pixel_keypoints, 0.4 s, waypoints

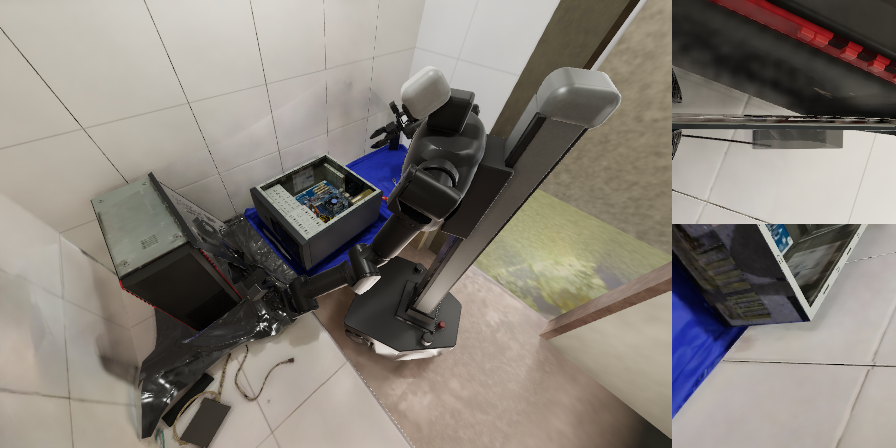R 184 -444 1303, -82 35 45, 6 -74 67, 92. L -387 111 880, -73 -67 15, 69 -71 13, 15. Camera 944, 1 -65 -76

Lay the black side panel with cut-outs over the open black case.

L415572503396535502392542505
